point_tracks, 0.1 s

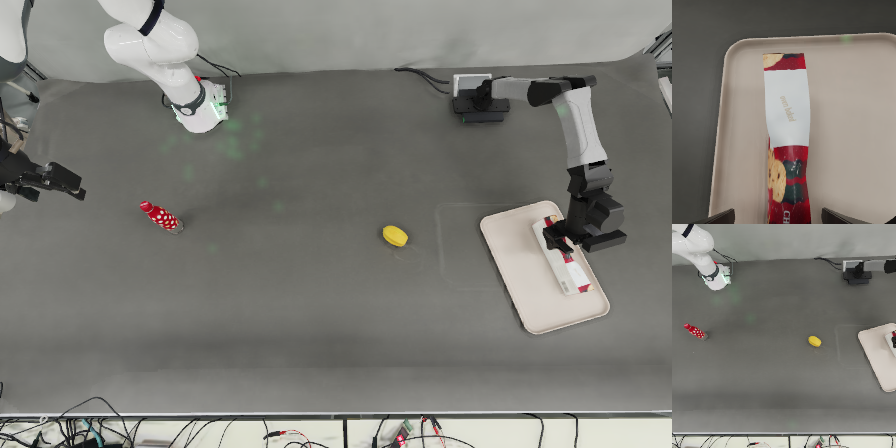R 668 55 1001, 24 78 58, -96 28 2, 74. Camera 1064, -4 -33 -94
0: (567.8, 210.0, 0.931)
1: (577.1, 238.1, 1.000)
2: (546.1, 247.1, 1.002)

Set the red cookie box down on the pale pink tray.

0: (574.8, 189.1, 0.886)
1: (585.6, 221.3, 0.950)
2: (553.1, 230.7, 0.951)
